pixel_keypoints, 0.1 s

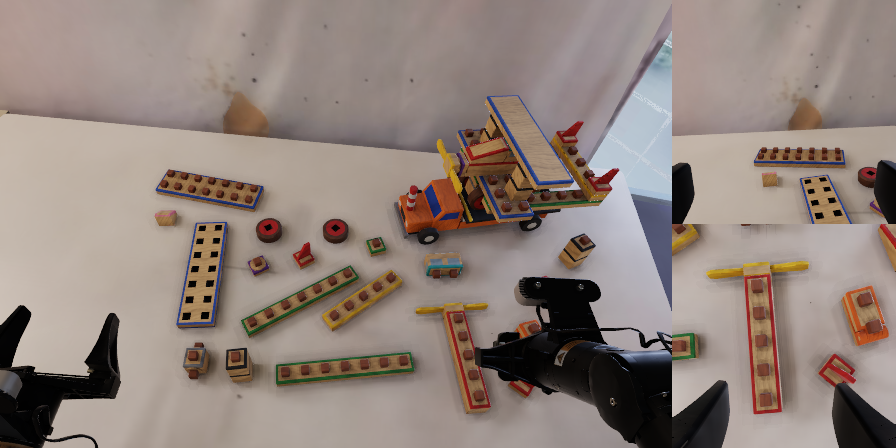R 240 163 576, -3 16 99, 100 5 2, 54. L -319 116 530, 5 -79 61, 100 9 4, 100. Camera 733, 0 -61 -79

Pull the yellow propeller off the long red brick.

R706653590641670562691670563 L183808500
